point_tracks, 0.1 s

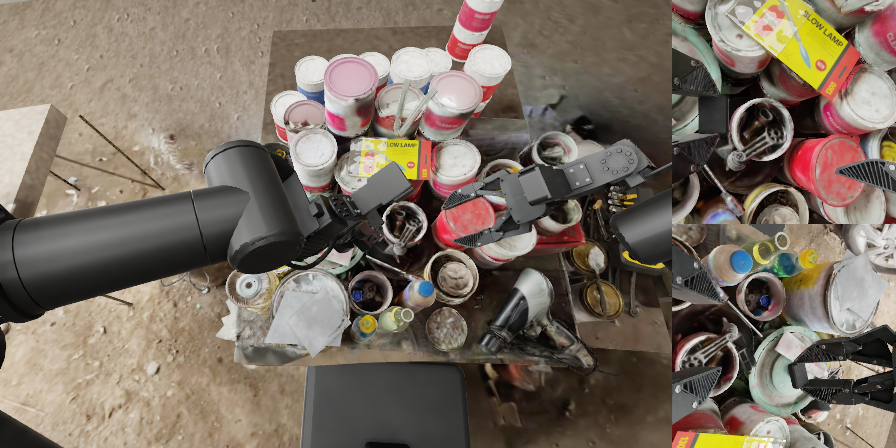R 215 -6 587, -61 32 72, -26 -94 20, 59. L 67 -5 617, 41 -4 91, 51 84 -19, 35. Camera 845, 1 -35 -94
0: (518.5, 195.8, 0.500)
1: (459.2, 241.1, 0.579)
2: (445.0, 200.9, 0.595)
10: (347.2, 223.9, 0.508)
11: (378.0, 233.2, 0.612)
12: (362.9, 209.5, 0.622)

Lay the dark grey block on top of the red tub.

0: (506.9, 190.9, 0.501)
1: (451.6, 238.2, 0.581)
2: (435.4, 199.7, 0.595)
10: (359.1, 228.7, 0.504)
11: (387.1, 235.6, 0.609)
12: (375.5, 215.9, 0.617)
